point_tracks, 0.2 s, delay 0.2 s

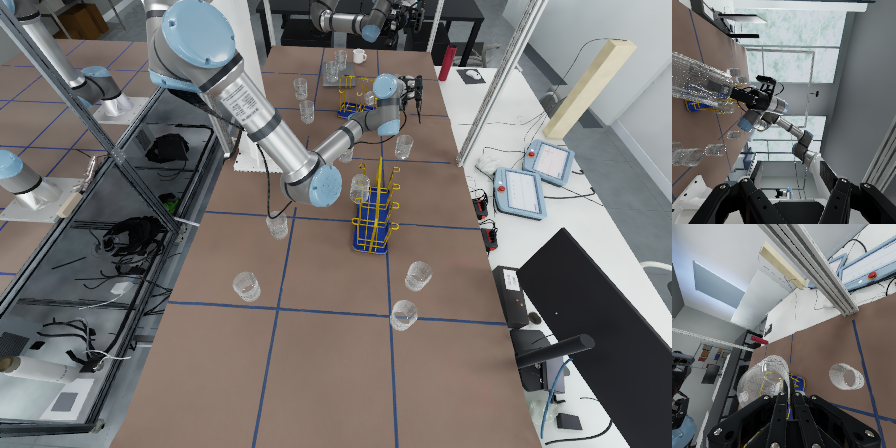R 299 -539 1194, 47 -27 84, 5 96 28, 6. L 210 -763 1124, -40 75 -53, 2 -57 -82, 88. Camera 1004, 1 -57 -82
0: (398.9, 92.7, 1.093)
1: (407.1, 92.7, 1.190)
2: (407.0, 99.4, 1.197)
10: (397.5, 20.3, 1.187)
11: (391.3, 15.6, 1.079)
12: (386.7, 46.3, 1.168)

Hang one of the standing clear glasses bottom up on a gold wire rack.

0: (382.7, 70.7, 1.023)
1: (390.5, 57.9, 1.094)
2: (393.7, 62.3, 1.100)
